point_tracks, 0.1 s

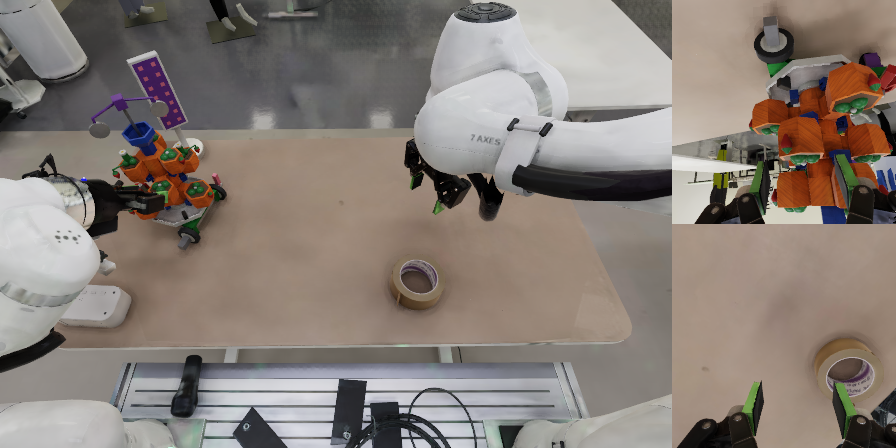R 178 -53 692, 2 57 82, 53 69 -49, 67. L -367 -59 696, 19 -18 96, -97 -20 16, 63. Camera 721, -2 -56 -83
0: (440.6, 151.7, 0.593)
1: (412.7, 182.6, 0.713)
2: (441.8, 211.7, 0.671)
10: (98.3, 200.9, 0.580)
11: (131.1, 190.0, 0.703)
12: (168.3, 197.7, 0.690)

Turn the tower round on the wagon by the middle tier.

0: (440.6, 151.7, 0.593)
1: (412.7, 182.6, 0.713)
2: (441.9, 211.8, 0.670)
10: (83.3, 202.1, 0.552)
11: (119.9, 191.0, 0.674)
12: (158.7, 199.1, 0.662)
